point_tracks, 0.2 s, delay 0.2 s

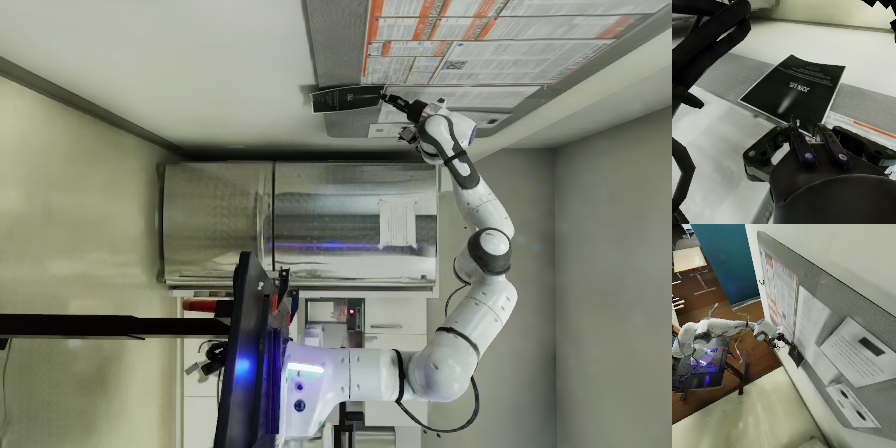R 180 -452 1220, -73 -51 46, -52 -1 -85, 26. Camera 1141, 100 0 -1
0: (413.8, 110.2, 1.165)
1: (388.5, 100.6, 1.240)
2: (383.4, 96.3, 1.201)

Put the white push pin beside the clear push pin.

0: (409.9, 108.1, 1.174)
1: (385.5, 98.3, 1.250)
2: (380.2, 93.9, 1.210)
